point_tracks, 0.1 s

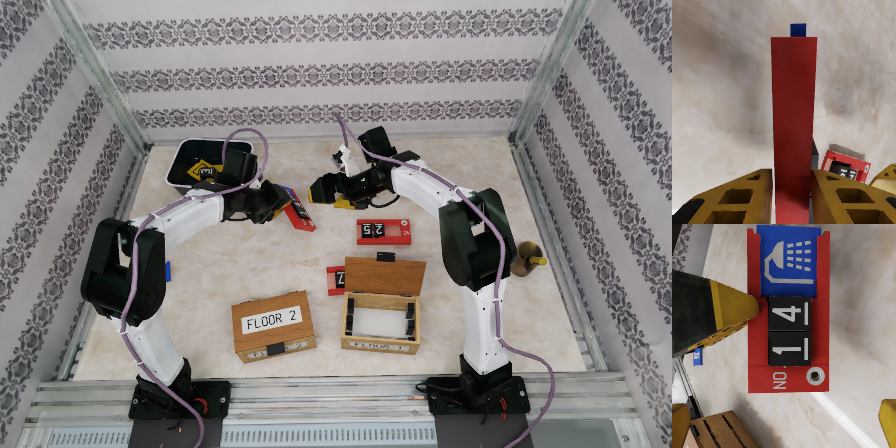R -25 -53 952, -78 29 55, 59 7 81, 90. L -129 -47 987, 50 3 87, 67 -65 -36, 16. Camera 893, -3 -56 -83
0: (367.6, 183.9, 0.886)
1: (310.5, 198.7, 0.907)
2: (339.1, 204.2, 0.996)
10: (250.0, 200.8, 0.883)
11: (288.0, 199.7, 0.981)
12: (278.9, 209.5, 0.993)

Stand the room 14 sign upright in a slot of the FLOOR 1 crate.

0: (372.2, 185.1, 0.875)
1: (315.2, 200.0, 0.905)
2: (346.1, 206.2, 0.989)
10: (248.3, 195.5, 0.869)
11: (287.2, 194.9, 0.965)
12: (282.2, 200.3, 0.974)
